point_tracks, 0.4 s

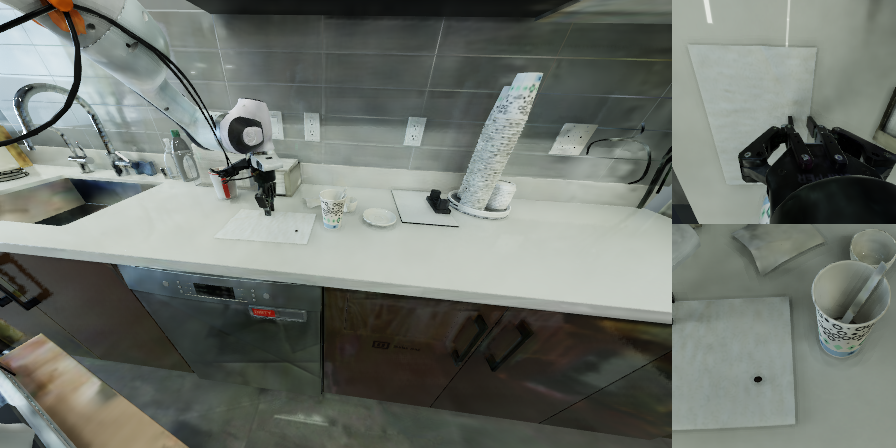R -244 -50 735, -4 85 53, 7 -53 85, 30. Camera 374, 3 -85 -53
0: (264.6, 178.6, 0.671)
1: (267.0, 213.6, 0.714)
2: (271.9, 207.1, 0.756)

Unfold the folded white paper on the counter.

0: (264.2, 178.6, 0.669)
1: (267.9, 211.7, 0.723)
2: (269.9, 209.2, 0.740)
